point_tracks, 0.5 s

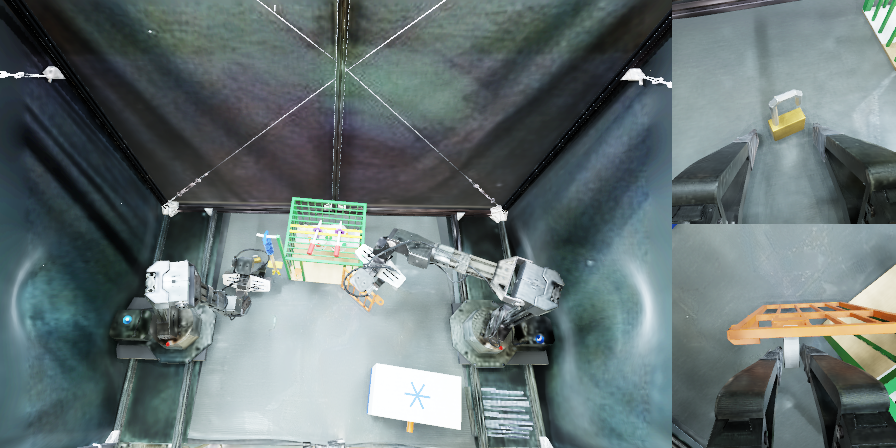R 102 172 1103, -22 62 75, -73 -61 30, 12. L -273 134 1288, 12 -56 82, 99 15 -4, 44. Camera 1234, 2 -44 -90
0: (384.0, 260.6, 1.013)
1: (375.2, 287.1, 1.099)
2: (366.9, 279.8, 1.108)
10: (244.1, 288.3, 1.190)
11: (264.5, 265.0, 1.287)
12: (246.1, 262.1, 1.289)

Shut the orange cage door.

0: (383.0, 265.0, 1.007)
1: (372.8, 290.3, 1.094)
2: (365.6, 282.8, 1.104)
